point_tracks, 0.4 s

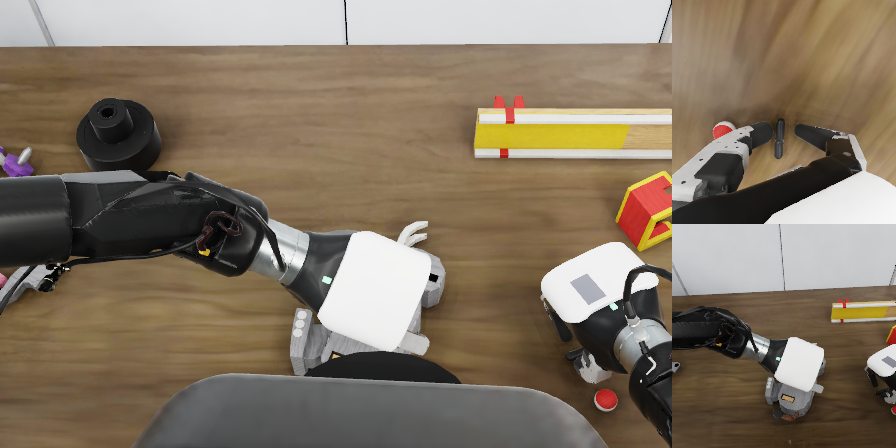R 242 126 904, 5 53 85, -36 -78 51, 21, tips -5 122 181, -4 161 177, -14 122 115, -33 124 111, -52 127 109. L 37 91 866, 14 27 95, 88 40 -24, 90, tips 9 84 185, 8 193 179, 17 123 114, 36 124 110, 55 127 108. Camera 864, -6 -52 -85
0: (597.2, 293.9, 0.802)
1: (584.4, 366.1, 0.893)
2: (564.3, 331.4, 0.914)
3: (-0.005, 0.122, 0.181)
4: (-0.004, 0.161, 0.177)
5: (-0.014, 0.122, 0.115)
6: (-0.033, 0.124, 0.111)
7: (-0.052, 0.127, 0.109)
10: (359.6, 293.8, 0.752)
11: (425.1, 342.4, 0.853)
12: (323.8, 294.6, 0.880)
13: (0.009, 0.084, 0.185)
14: (0.008, 0.193, 0.179)
15: (0.017, 0.123, 0.114)
16: (0.036, 0.124, 0.110)
17: (0.055, 0.127, 0.108)

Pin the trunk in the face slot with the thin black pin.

0: (595.5, 300.3, 0.810)
1: (585.4, 374.9, 0.899)
2: (562.2, 334.8, 0.924)
3: (-0.005, 0.123, 0.181)
10: (359.6, 293.9, 0.752)
11: (428.1, 344.0, 0.852)
12: (321.0, 293.3, 0.880)
14: (0.008, 0.192, 0.179)
